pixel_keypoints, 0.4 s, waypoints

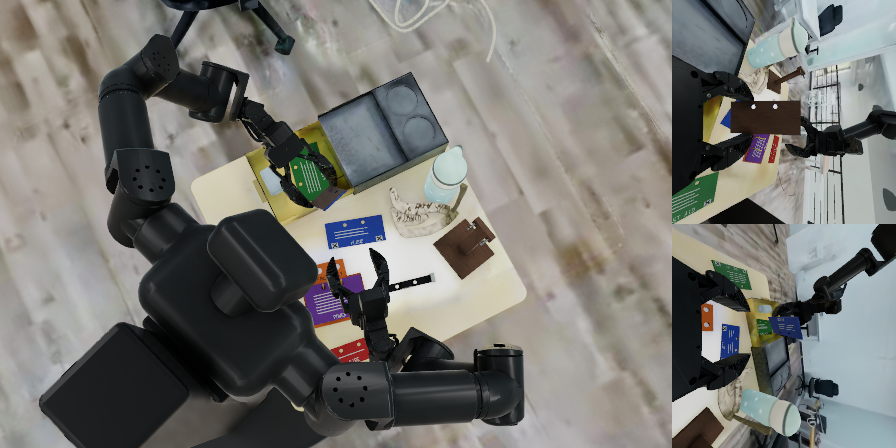R 35 71 1823, -24 -78 58, 97 -23 9, 78. L -32 -67 1870, 63 74 25, -73 67 -12, 64. Camera 1981, 0 -20 -98

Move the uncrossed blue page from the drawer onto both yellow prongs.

R548606504503552491539523494 L451409504477484493499451492
